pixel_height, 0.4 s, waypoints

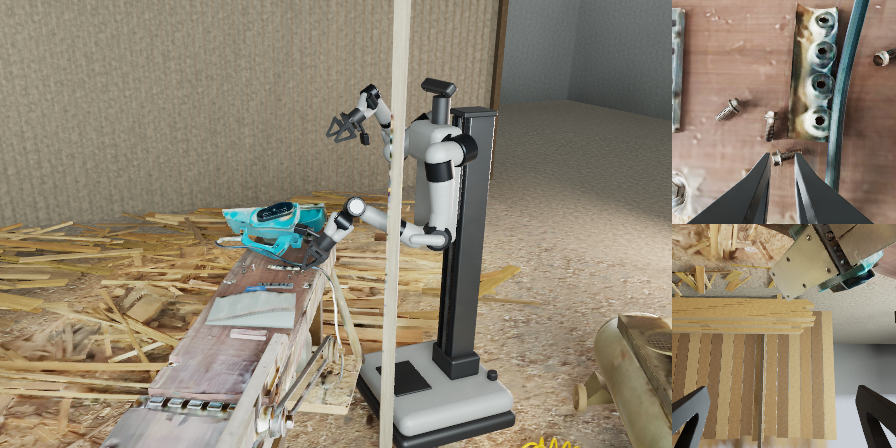R -10 446 2144, -75 60 -26, 34 2 -94, 89. L -100 791 1769, -63 78 1, 9 5 99, 15. Camera 818, 0 34 94, 100 0 0

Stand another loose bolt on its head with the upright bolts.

L304267022500499500518
